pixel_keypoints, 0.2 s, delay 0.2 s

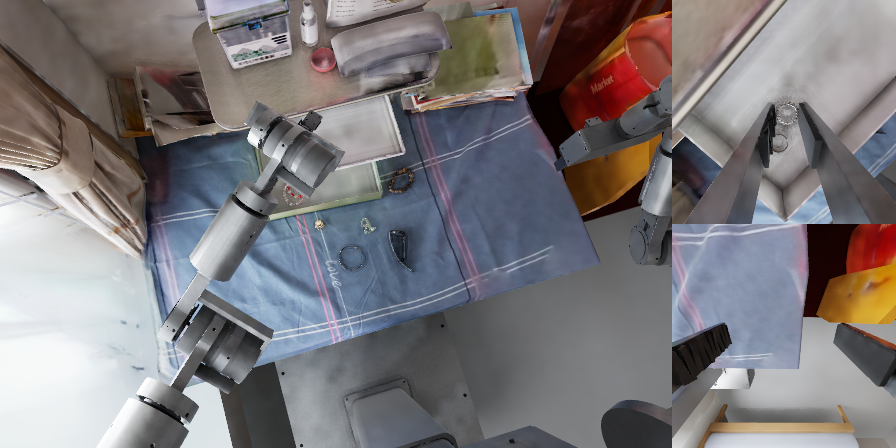R 513 -138 1048, 1 20 98, 95 -30 5, 96. L -48 -165 1014, 18 -10 98, 85 52 -11, 20. Camera 1198, 0 -20 -98

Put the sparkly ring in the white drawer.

L461374507481384507472376505
